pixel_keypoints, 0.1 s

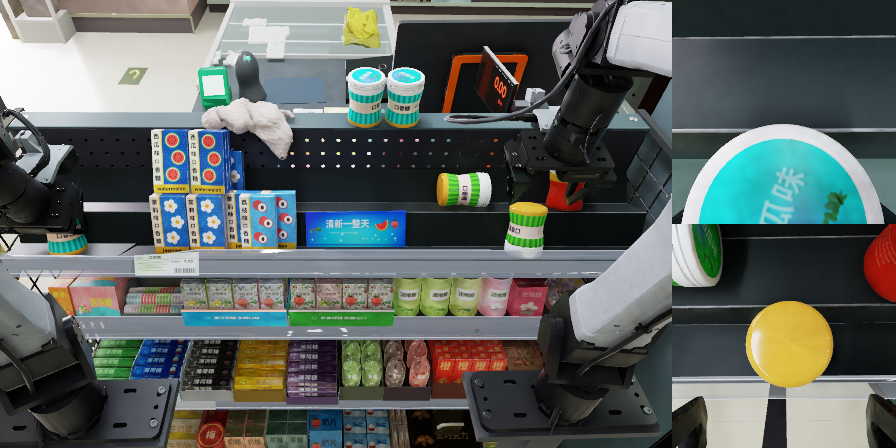R 285 -40 658, -2 61 79, 100 1 2, 79. L -409 3 710, -2 36 93, 100 1 2, 52. Camera 551, 1 -71 -70

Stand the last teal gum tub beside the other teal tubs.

R739358500670456500736457500 L181453500249504500209503500
